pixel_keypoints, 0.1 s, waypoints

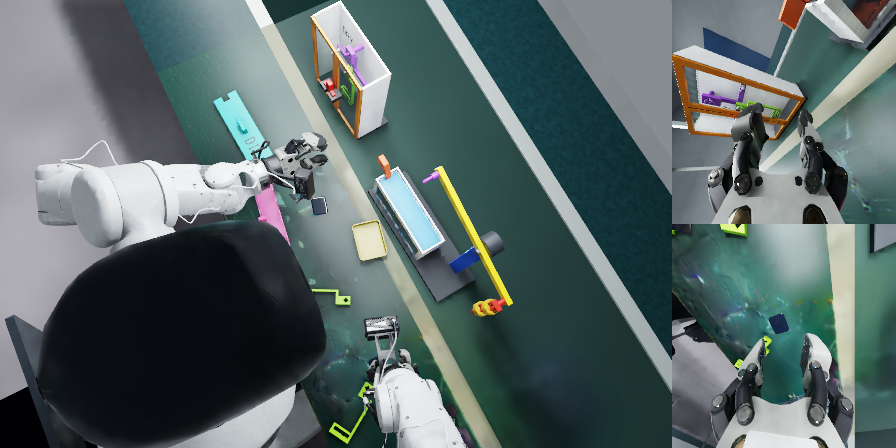R 113 299 1066, -3 -2 100, 99 -13 3, 50. L -34 -178 1184, 88 -39 27, 7 67 74, 44. Camera 1213, 0 -23 -97

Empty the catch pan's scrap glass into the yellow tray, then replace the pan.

R561735500537709500566704500 L456423502504408493503386491
